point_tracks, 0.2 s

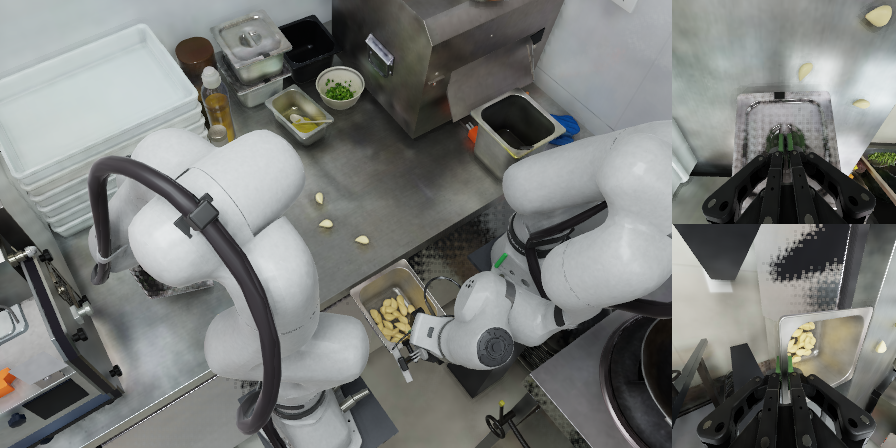R 182 249 1342, -27 11 96, -47 -88 -3, 11. L -375 92 1305, -9 57 81, 64 66 -40, 8. Camera 1233, 0 -53 -85
0: (439.0, 337.5, 1.227)
1: (419.3, 339.8, 1.342)
2: (412.8, 327.7, 1.341)
10: (157.6, 235.4, 1.207)
11: (169.4, 270.2, 1.299)
12: (162.8, 261.5, 1.310)

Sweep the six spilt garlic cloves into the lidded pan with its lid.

0: (438.4, 334.9, 1.228)
1: (418.1, 337.0, 1.342)
2: (413.8, 329.3, 1.342)
10: (168.5, 232.4, 1.229)
11: (177.5, 266.4, 1.322)
12: (173.0, 260.2, 1.330)
